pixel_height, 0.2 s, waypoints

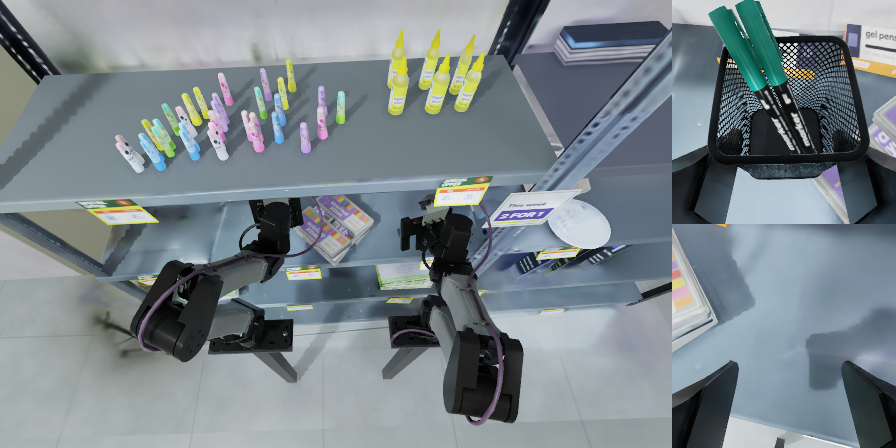R 217 790 474, -27 39 88, 96 1 29, 86. L -165 760 523, -14 26 96, 99 1 15, 74. Camera 880, 0 85 52, 100 1 0

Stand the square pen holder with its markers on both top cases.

R415227090500500500501 L296205133502528499485
